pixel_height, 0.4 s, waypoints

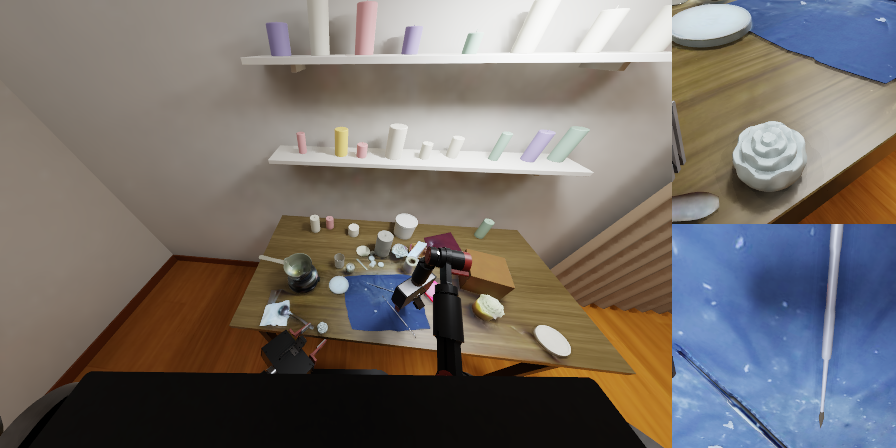R 253 709 311, 0 100 0, -86 0 -51, 70. L -80 716 206, 64 35 69, 74 0 -68, 70. Base. Camera 784, -1 69 73, 100 1 0

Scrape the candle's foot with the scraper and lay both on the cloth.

R405303074 L315335067500500500500 B512503502
